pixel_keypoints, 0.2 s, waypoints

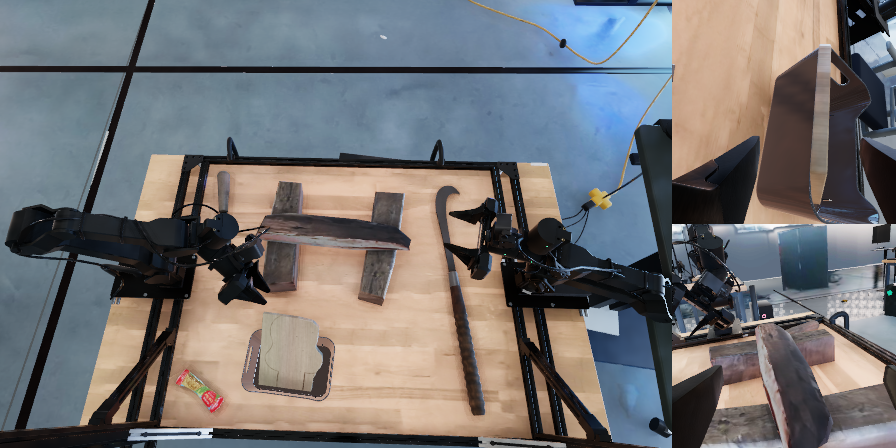R 260 13 898, -96 -25 13, 28 -83 49, 80. L -165 161 905, 69 68 25, 2 32 -95, 50. Camera 1027, 0 -42 -91

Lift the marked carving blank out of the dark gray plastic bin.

R668529500611537500617482500 L390556498427621493431597501
